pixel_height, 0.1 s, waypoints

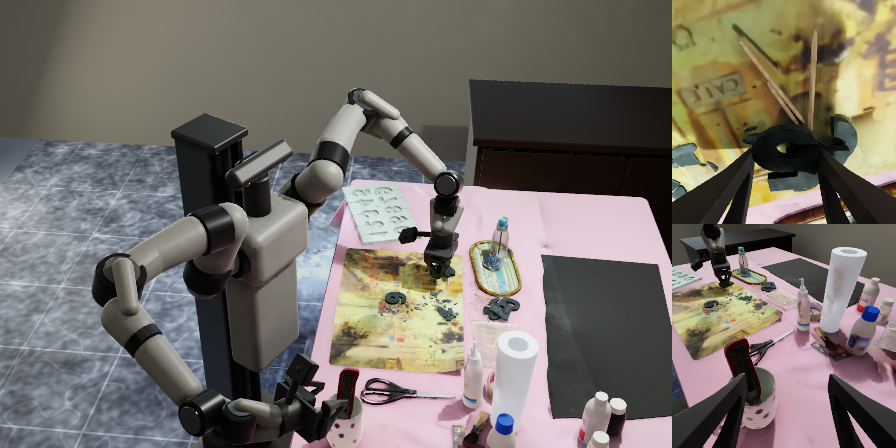R -9 1051 994, 70 27 66, 69 -1 -72, 57. L 269 1258 1630, 3 100 7, 37 -7 93, 44. Base. Camera 1285, 0 56 83, 100 0 0

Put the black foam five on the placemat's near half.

R331397234499500500501 L440269030499500499493 B500500501
